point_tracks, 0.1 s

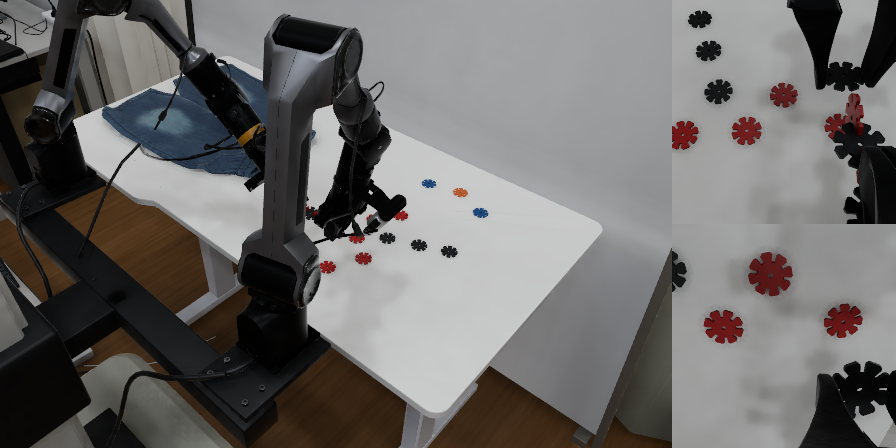R 2 7 1057, -20 66 73, -60 50 -62, 31. L -68 -48 1080, 59 80 9, -61 51 -60, 2. Camera 794, 0 -76 -66
0: (352.1, 180.6, 0.970)
1: (345.6, 220.8, 1.072)
2: (328.7, 235.1, 1.041)
10: (260.4, 144.9, 1.070)
11: (295.6, 200.9, 1.074)
12: (303.1, 195.2, 1.087)

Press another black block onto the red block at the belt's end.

0: (350.5, 180.4, 0.971)
1: (339.1, 224.8, 1.064)
2: (332.4, 230.4, 1.052)
10: (260.3, 145.0, 1.070)
11: (295.7, 200.8, 1.074)
12: (302.7, 195.5, 1.086)
